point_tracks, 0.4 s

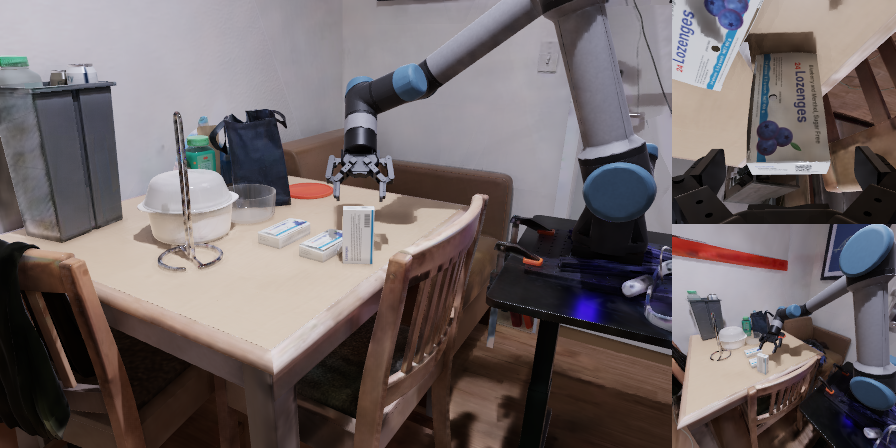R 50 -57 1094, -3 90 -43, 100 1 -5, 85. Camera 446, 0 -94 -34
0: (360.3, 149.9, 1.145)
1: (335.0, 197.0, 1.097)
2: (384.1, 197.6, 1.092)

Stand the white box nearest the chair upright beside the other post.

0: (357.3, 155.5, 1.156)
1: (329.3, 202.1, 1.113)
2: (377.5, 203.7, 1.100)
